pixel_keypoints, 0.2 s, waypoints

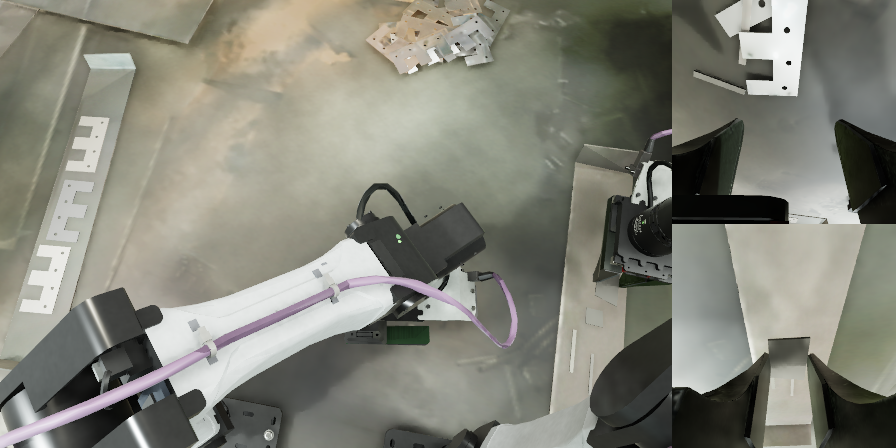R 381 70 650, 6 27 96, 97 22 -12, 30. L 33 98 645, 9 25 97, -3 97 -24, 75. Camera 696, 0 -34 -94

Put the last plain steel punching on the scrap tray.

R826548500758570499790581500 L535587488539652494542542488
